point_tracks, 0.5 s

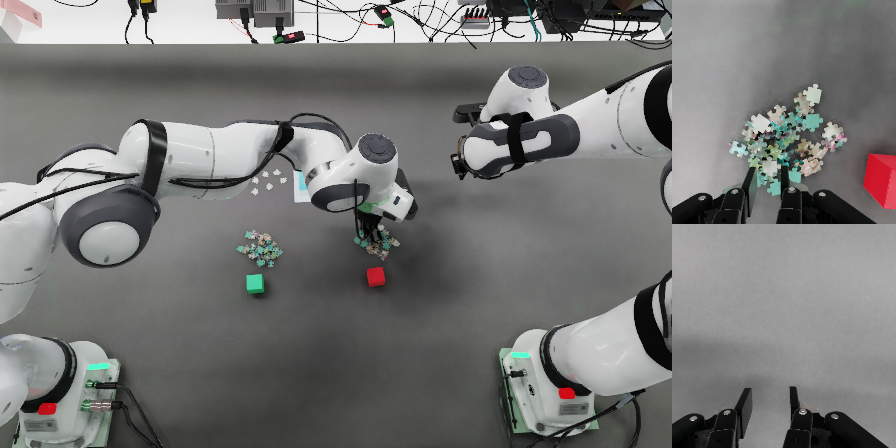R 342 -129 1087, -2 39 92, 99 -14 8, 35. L 76 17 1072, 0 44 90, 27 86 -42, 24. Camera 1024, 2 -40 -92
0: (484.5, 147.8, 0.976)
1: (458.3, 175.2, 1.084)
2: (478.9, 172.4, 1.089)
10: (369.1, 208.4, 0.964)
11: (368.6, 238.4, 1.063)
12: (363.3, 223.3, 1.082)

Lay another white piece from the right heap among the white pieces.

0: (484.5, 147.8, 0.976)
1: (458.3, 175.3, 1.084)
2: (479.0, 172.5, 1.089)
10: (370.0, 208.8, 0.967)
11: (368.9, 239.3, 1.064)
12: (363.5, 224.3, 1.083)
